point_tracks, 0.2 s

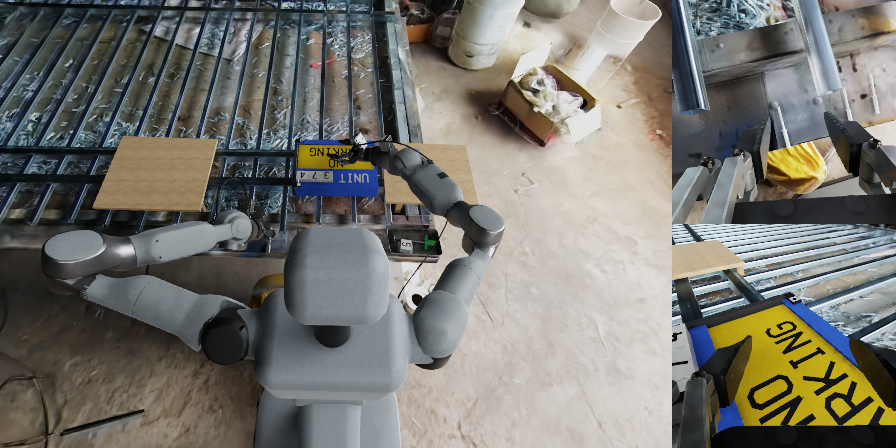R -8 -279 1359, -81 -26 54, 53 -72 45, 80. L -232 37 1272, 13 12 98, 98 11 -15, 44. Camera 1206, 3 -51 -86
0: (361.3, 153.2, 1.295)
1: (326.5, 156.8, 1.337)
2: (340.9, 139.8, 1.382)
10: (256.6, 231.3, 1.154)
11: (277.5, 235.8, 1.268)
12: (259.8, 233.6, 1.277)

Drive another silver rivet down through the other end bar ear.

0: (361.3, 153.2, 1.295)
1: (326.5, 156.9, 1.337)
2: (340.9, 139.7, 1.382)
10: (259.8, 231.7, 1.172)
11: (276.7, 237.7, 1.288)
12: (260.9, 236.7, 1.292)
